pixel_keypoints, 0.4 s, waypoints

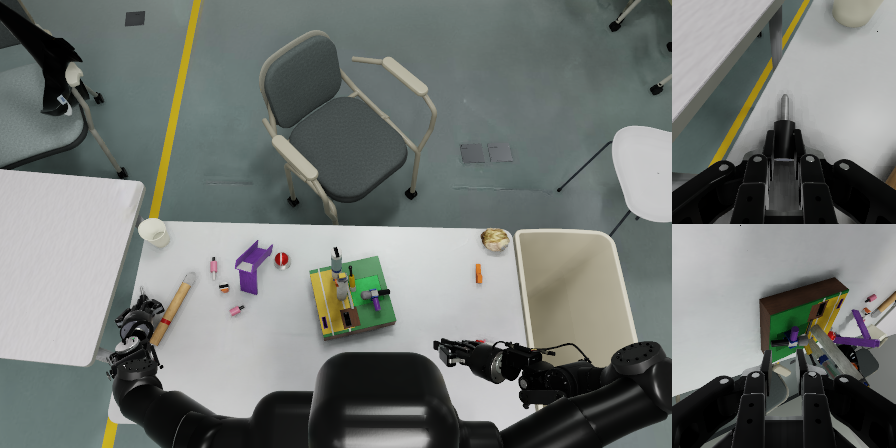R 259 295 1149, -57 -7 82, -82 6 -56, 24. L -568 230 1382, -25 -32 91, 93 -34 14, 19. Camera 1372, 0 -41 -91

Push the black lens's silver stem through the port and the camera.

R636692497599669492593671504 L300645482309612483302616485
